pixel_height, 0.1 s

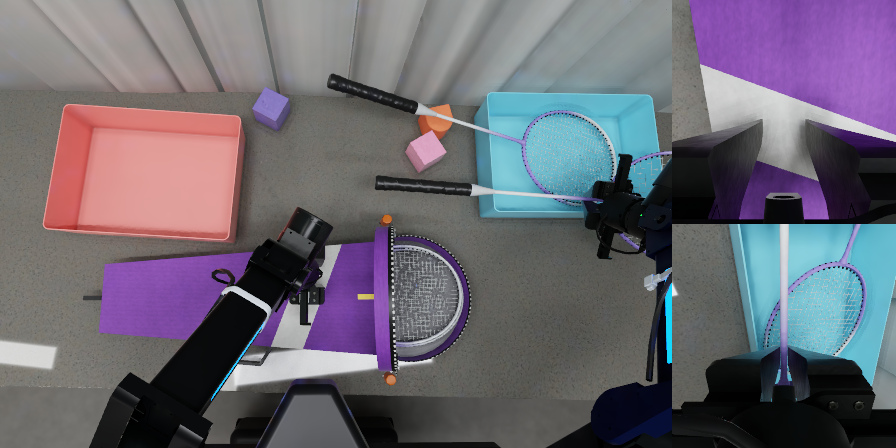R 475 739 177, 5 91 41, 6 -41 91, 8. L -7 807 44, 24 97 -1, -1 -1 -100, 31. Camera 897, 3 98 17, 100 -3 0

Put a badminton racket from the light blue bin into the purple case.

R620228158498505495492 L318275080501500501501
